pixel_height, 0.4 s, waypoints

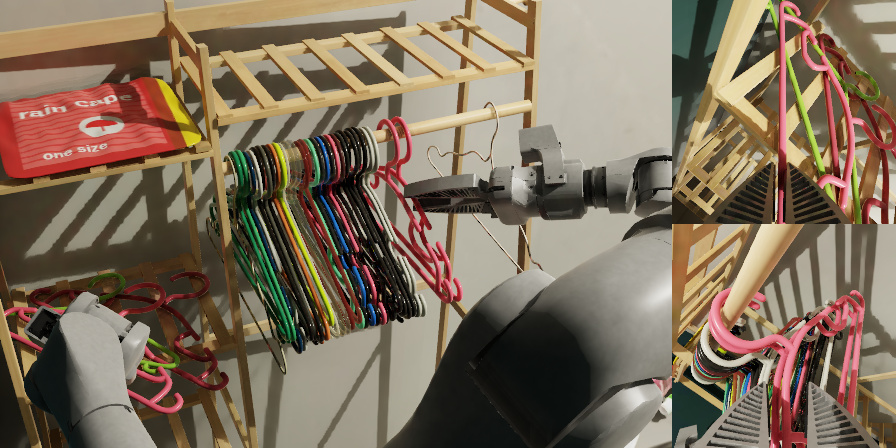R 122 633 1059, -92 25 30, 38 78 50, 37. L -322 814 860, -23 76 60, 47 -46 75, 9. Camera 824, 0 54 84, 100 0 0

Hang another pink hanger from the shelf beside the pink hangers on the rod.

R446186220502500500501 L110374040499500500491
